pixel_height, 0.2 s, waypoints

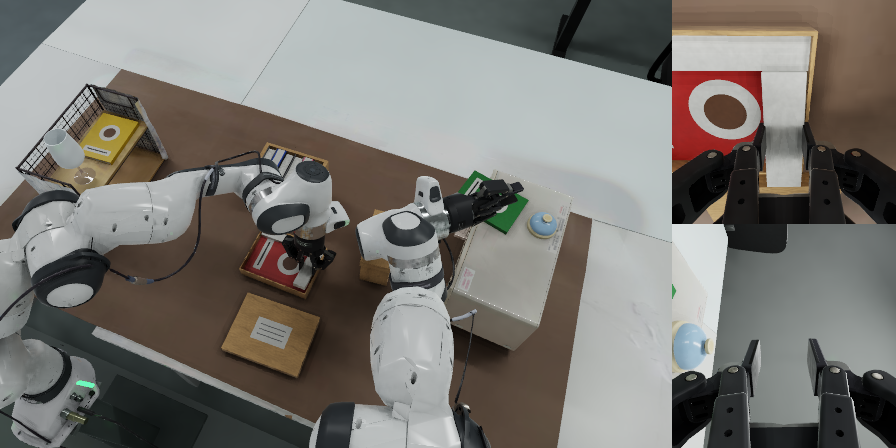R 370 850 566, 94 0 34, 0 -100 0, 38. L -74 1144 532, -7 98 -18, 93 0 -38, 33. Camera 1189, 0 87 50, 100 0 0

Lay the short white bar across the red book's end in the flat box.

R514193339500500500501 L307268045501500500467
